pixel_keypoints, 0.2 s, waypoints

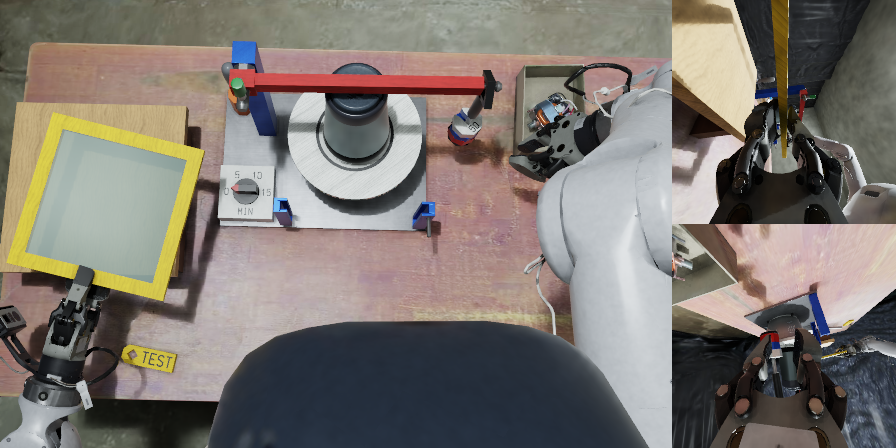R 279 -98 947, -53 15 83, -29 89 -35, 30. L -346 71 878, 24 -97 7, 4 -7 -100, 10. Camera 1067, 0 -17 -98

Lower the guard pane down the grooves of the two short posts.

R756391503690404503683440502 L228692480257568478261567468
